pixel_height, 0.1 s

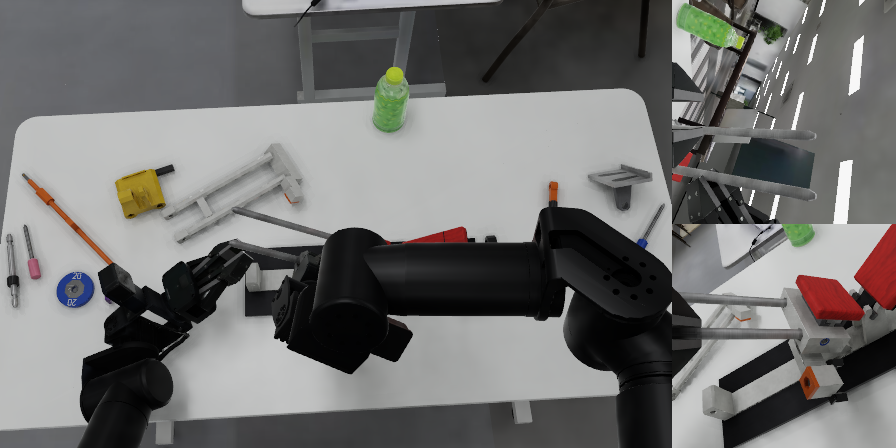R -42 915 297, -12 78 61, -46 50 -73, 10. L -148 956 328, 79 -33 51, 40 -35 -85, 20. Camera 1107, 0 93 37, 100 0 0

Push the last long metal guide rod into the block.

R310267187500500500490 L239255151500500500501
